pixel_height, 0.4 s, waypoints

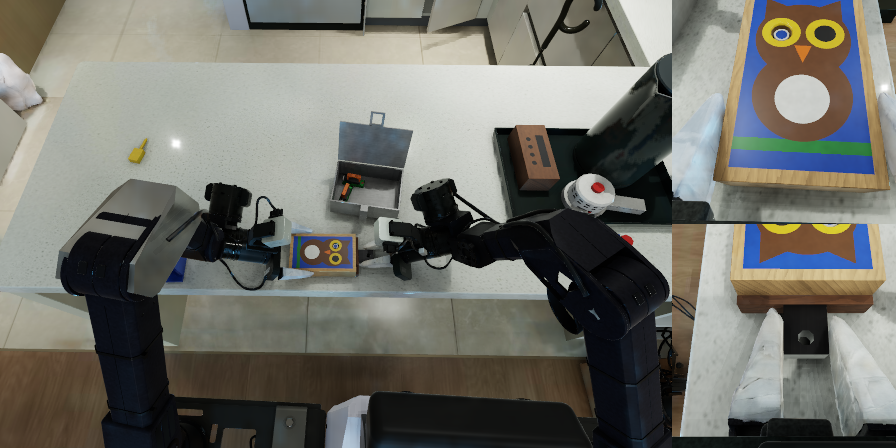R 59 677 256, -82 57 1, 1 0 100, 24. L -56 663 257, 90 43 2, 2 0 -100, 77. Camera 691, 0 90 43, 100 0 0

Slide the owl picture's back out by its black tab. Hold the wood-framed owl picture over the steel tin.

R391255014500500500476 L307253026499500501459
